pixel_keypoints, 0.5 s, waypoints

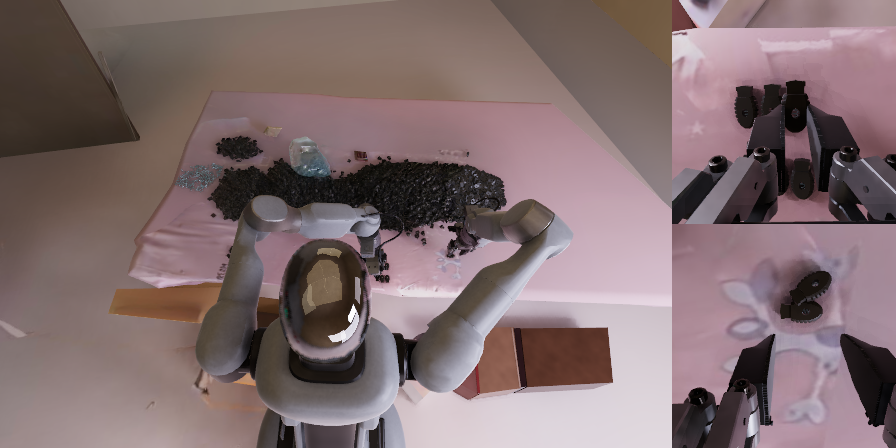R 453 115 1403, 0 41 91, 100 -2 1, 41. L 154 193 1372, 20 70 68, -97 6 23, 15. Camera 1273, 0 -56 -83

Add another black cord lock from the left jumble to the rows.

R628528500608545499627545500 L537545500537576500544576502
